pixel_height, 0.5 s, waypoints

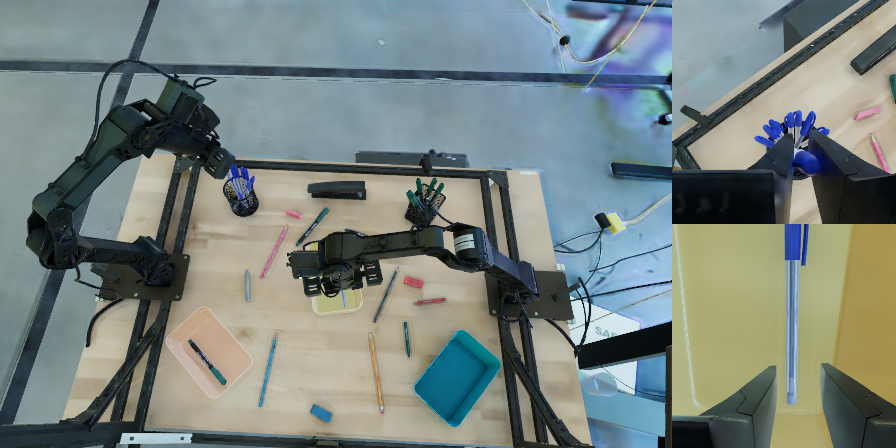R 29 987 282, 7 100 0, 98 -7 16, 21. L -266 762 540, 34 85 40, 76 1 -65, 8. Camera 1039, 1 91 42, 100 -1 0

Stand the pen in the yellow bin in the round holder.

R344291015501500500499 L224160229500500500492
